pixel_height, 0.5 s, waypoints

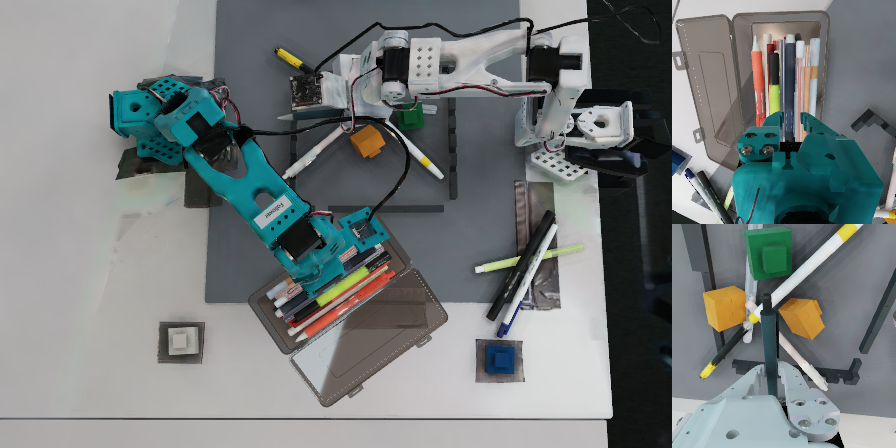R -22 790 250, -34 94 2, 7 5 -100, 9. L -48 794 62, 4 99 -10, -56 10 82, 15. Camera 863, -4 99 16, 100 4 0

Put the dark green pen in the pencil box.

R346119073500500500491 L276265117497511498499
